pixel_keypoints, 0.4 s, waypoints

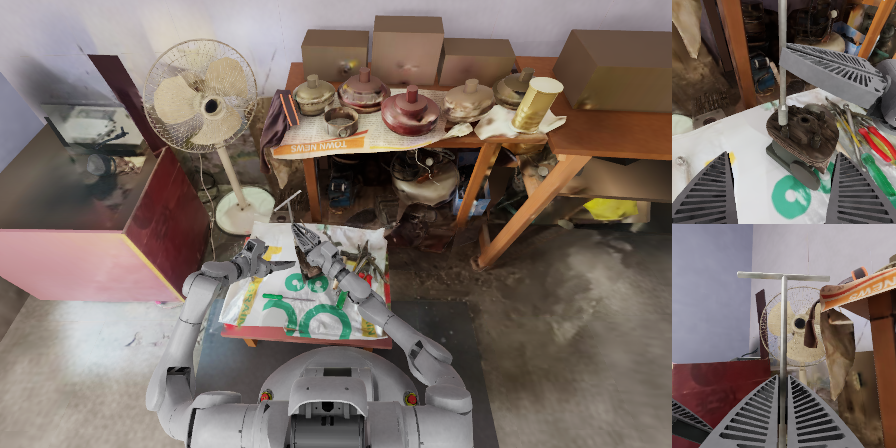R -153 14 1259, -70 -66 27, 70 -56 44, 7. L -212 121 1276, 44 -10 89, 83 42 -36, 119. Camera 1290, -3 -63 -78

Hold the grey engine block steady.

R481538500458508502461503498 L426577505460561499434556502
